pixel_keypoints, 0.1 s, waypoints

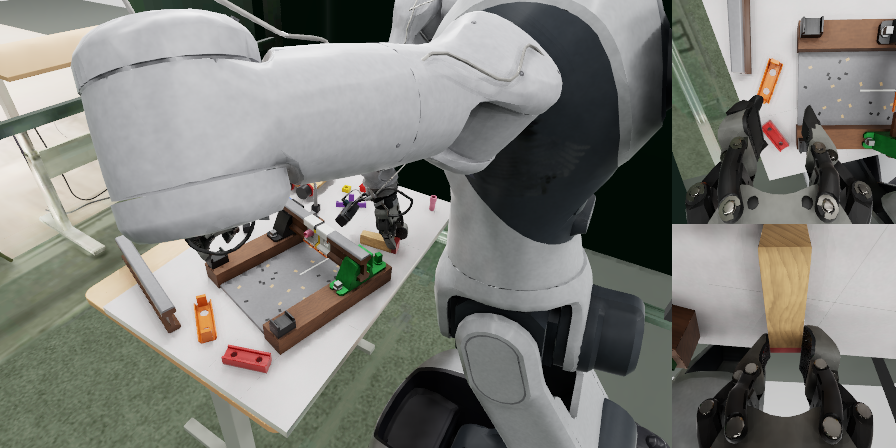R 145 45 1067, 24 83 50, 39 -55 74, 32. L -217 32 762, -34 47 82, 75 -39 54, 37. Camera 698, 0 -80 -60

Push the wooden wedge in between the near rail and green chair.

R549464499556530510559523488 L387476500395516502363538498
